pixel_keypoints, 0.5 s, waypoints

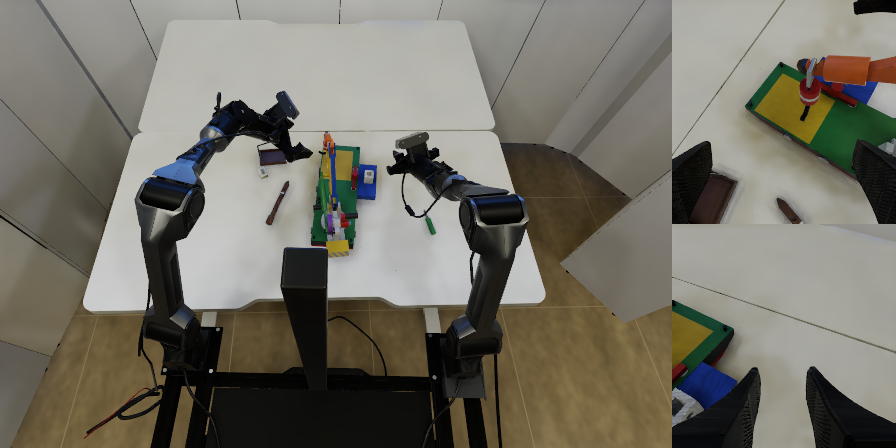R 185 -201 1088, -27 -48 83, 93 -36 9, 31. L -99 -222 1018, 57 3 82, 49 79 -37, 99. Camera 968, 2 -50 -87

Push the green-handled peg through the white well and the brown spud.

R606437475585452499606444493 L430357500474400498452348501
